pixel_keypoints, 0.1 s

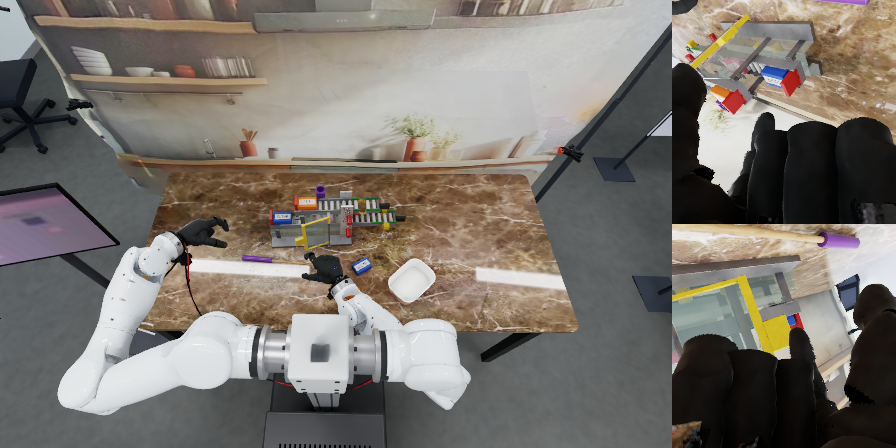R -98 150 1251, -93 7 36, -8 92 -38, 45, tips -4 -111 212, 8 -174 198, -24 -127 100, -12 -128 91, 9 -120 81. L -360 48 1151, 84 32 45, -13 -68 72, 52, tips -39 112 206, -24 173 201, -28 125 101, -16 123 93, 2 118 87. Camera 1264, 0 -53 -85

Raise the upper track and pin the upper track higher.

R509573491477562489475585493t500500500i500500500 L352507500392514498390536506t500500500i500499500
